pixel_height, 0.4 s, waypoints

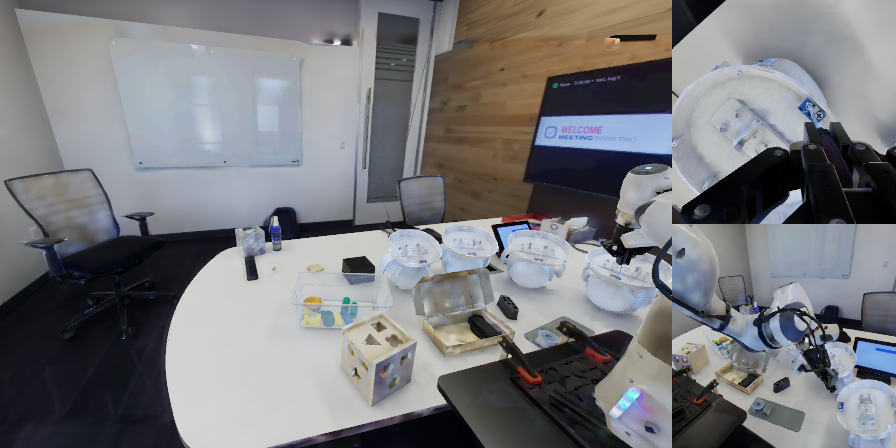R 979 403 813, 36 91 19, -90 29 33, 14. Camera 655, 1 35 94, 100 -3 0

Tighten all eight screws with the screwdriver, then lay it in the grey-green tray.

R623261249500500500486
